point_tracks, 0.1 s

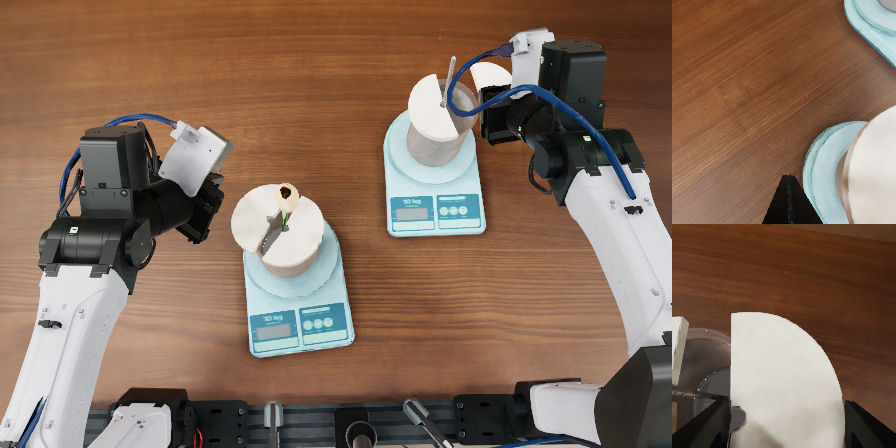R 228 -177 782, -13 -46 88, 98 -17 5, 55. L -158 -54 751, 40 -30 87, 81 55 -18, 0. Camera 889, 1 -30 -95
0: (539.5, 122.3, 0.676)
1: (474.7, 100.5, 0.780)
2: (527.2, 91.8, 0.784)
10: (155.9, 209.0, 0.647)
11: (222.7, 187.7, 0.749)
12: (211.0, 179.5, 0.753)

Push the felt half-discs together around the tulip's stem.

0: (526.8, 114.4, 0.686)
1: (475.7, 94.1, 0.791)
2: (498.8, 89.2, 0.794)
10: (164.6, 213.5, 0.660)
11: (232.3, 197.1, 0.761)
12: (221.3, 188.7, 0.766)
